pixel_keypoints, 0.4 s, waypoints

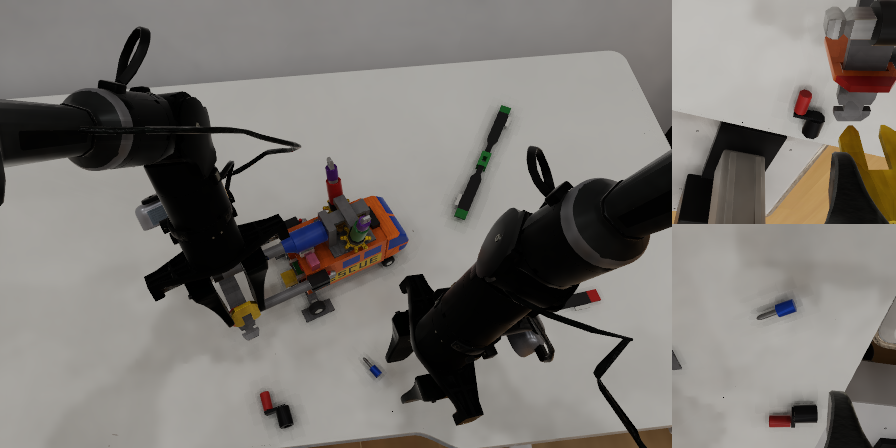R 74 155 619, -34 57 75, 30 82 -49, 38. L -101 85 636, 22 76 61, 88 -43 21, 30. Camera 718, 0 -51 -86

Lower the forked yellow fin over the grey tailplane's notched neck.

R629645500560682502583766498 L367497511422613506389638510
